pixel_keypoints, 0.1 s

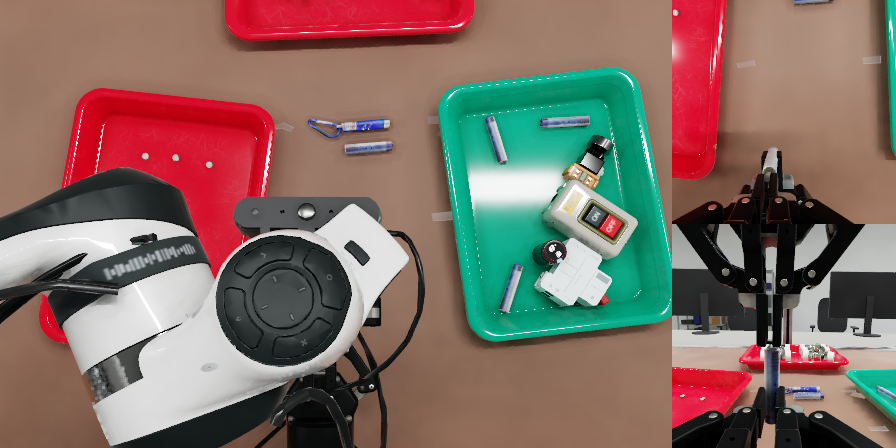R -19 104 749, -1 -99 15, 100 -1 -2, 12. L -21 93 690, 2 14 99, 100 -1 -2, 8. Camera 865, -2 -14 -99

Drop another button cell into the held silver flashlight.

R484800500475637500493637500 L472632500489634500469634500
